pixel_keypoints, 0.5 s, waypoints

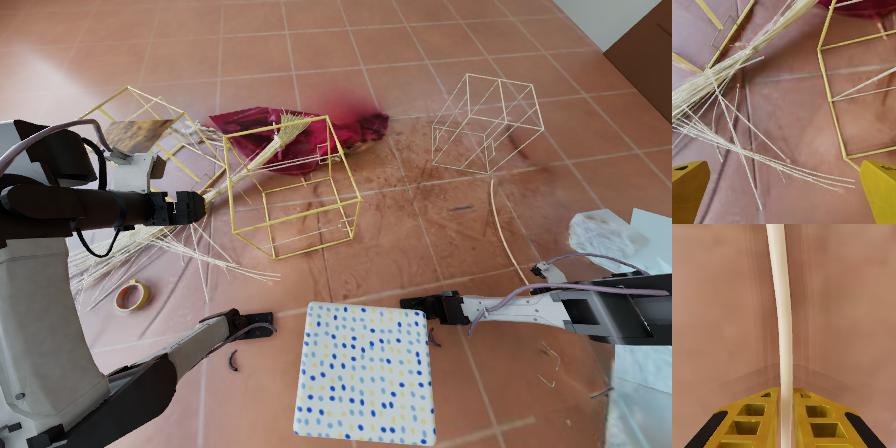R 671 242 640, 0 37 93, 99 -15 6, 7. L -354 -38 418, -7 -12 99, 100 -4 7, 94. Camera 690, 3 -36 -93

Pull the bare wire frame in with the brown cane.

R731606538683610528698605535 L281478500366473500312476500
